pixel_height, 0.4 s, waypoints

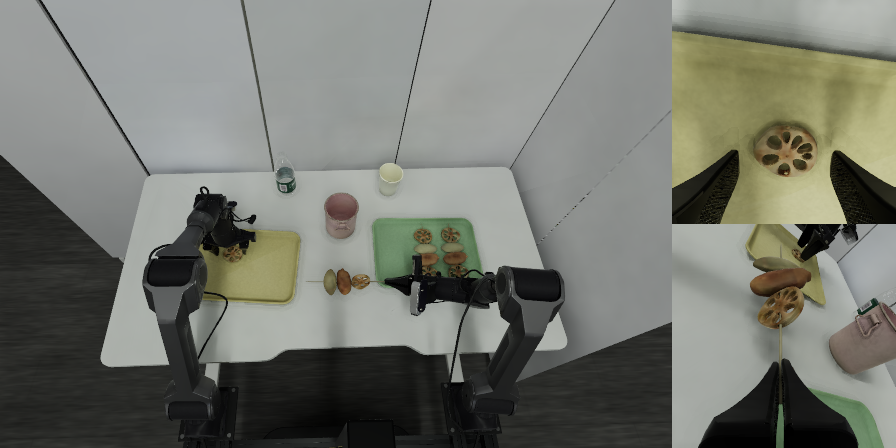R 157 968 392, -87 39 29, 0 -60 80, 1. L -280 1003 499, 0 100 -3, 100 0 5, 70. Camera 1034, 1 86 50, 100 -2 0

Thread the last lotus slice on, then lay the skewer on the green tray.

R390282066500500500499 L232253016500500500499
